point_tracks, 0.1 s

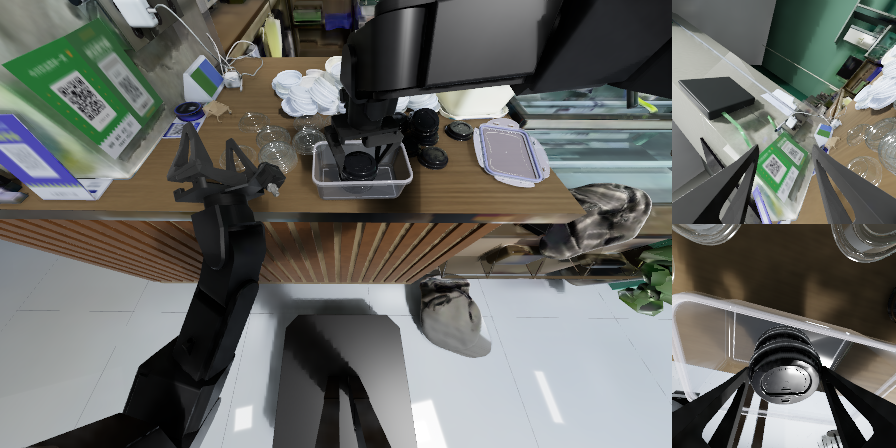R 48 -127 395, 0 51 86, 96 -25 15, 81. L -187 -127 284, -24 -97 3, 39 -7 92, 60. Base. Camera 338, -1 -50 -87
0: (367.1, 102.5, 0.292)
1: (335.9, 168.4, 0.387)
2: (381.1, 158.8, 0.403)
10: (230.0, 217.1, 0.281)
11: (235.5, 148.0, 0.321)
12: (182.2, 129.6, 0.247)
base: (0.000, 0.000, 0.000)

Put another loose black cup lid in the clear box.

0: (366.6, 102.5, 0.292)
1: (335.7, 168.2, 0.388)
2: (380.5, 158.5, 0.403)
10: (230.0, 217.1, 0.281)
11: (235.5, 148.1, 0.321)
12: (182.2, 129.7, 0.247)
